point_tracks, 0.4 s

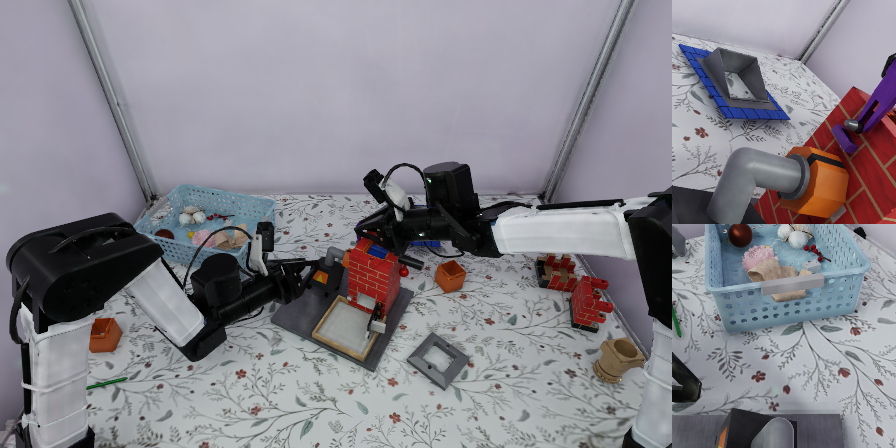R 54 7 752, -81 4 58, 46 -56 69, 19. L -57 81 765, 77 -37 52, 56 -1 -83, 49. Camera 678, -1 -77 -64
0: (423.6, 225.2, 0.683)
1: (360.1, 233.8, 0.739)
2: (368.6, 222.1, 0.766)
10: (252.3, 293.9, 0.702)
11: (315.8, 266.9, 0.736)
12: (298.1, 264.0, 0.794)

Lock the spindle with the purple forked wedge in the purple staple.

0: (425.7, 225.1, 0.681)
1: (361.8, 231.9, 0.737)
2: (370.0, 220.7, 0.763)
10: (252.2, 294.0, 0.702)
11: (315.8, 267.1, 0.736)
12: (298.0, 264.1, 0.794)
